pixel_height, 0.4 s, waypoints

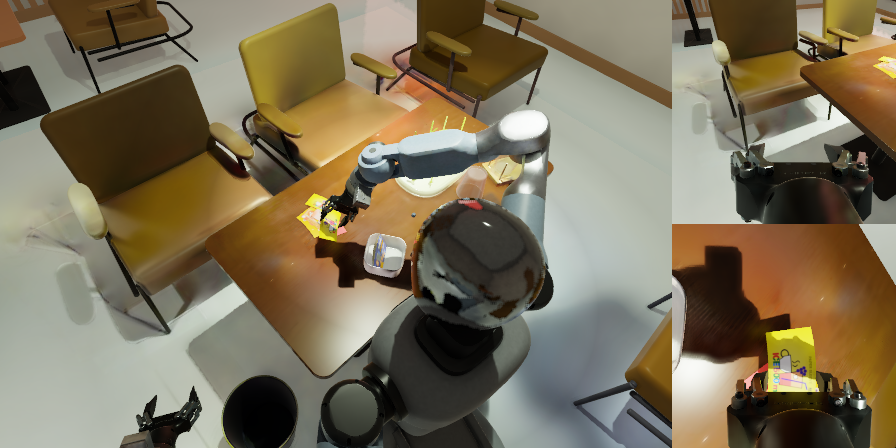R -8 1013 777, -41 91 4, -90 -42 9, 59. L -339 928 246, -19 59 78, 97 -1 25, 78. Camera 1098, 1 79 61, 100 -1 0

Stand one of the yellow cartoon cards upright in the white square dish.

R338224093503487516494 L175393169500500500483
